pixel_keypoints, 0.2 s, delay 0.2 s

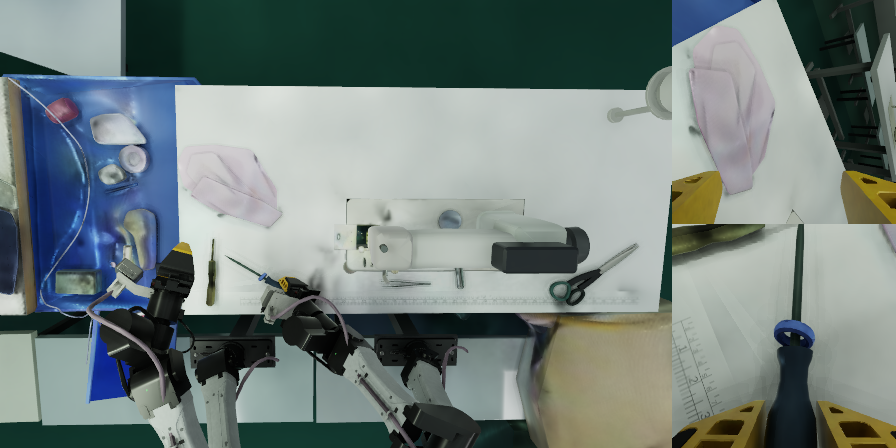R -133 152 995, -65 -46 61, 47 -87 -16, 24. L -301 57 812, 12 -89 45, 43 -37 -83, 59. Camera 1010, 3 13 -99

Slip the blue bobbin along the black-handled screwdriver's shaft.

R477640508446600507450590511 L328634500349533497344554503
